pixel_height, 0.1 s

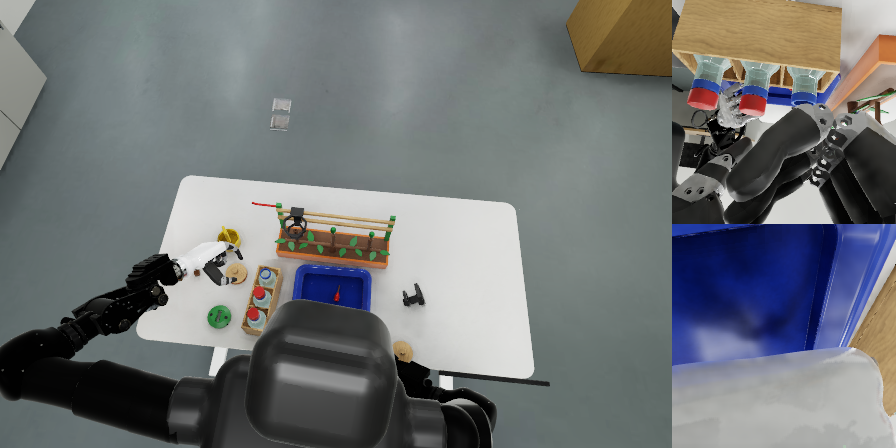R -54 1156 276, -30 77 56, -91 -41 7, 18, tips -36 136 188, -37 176 197, -41 131 146, -61 134 136, -82 139 129. L -241 1009 366, 82 55 -17, 12 11 99, 54, tips 52 102 185, 54 190 196, 56 125 144, 76 130 135, 97 134 126. Camera 1180, 1 90 44, 100 -2 0

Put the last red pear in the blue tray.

R310318023500500500521t500495502i501508500 L243261186511517508528t499493499i498510497
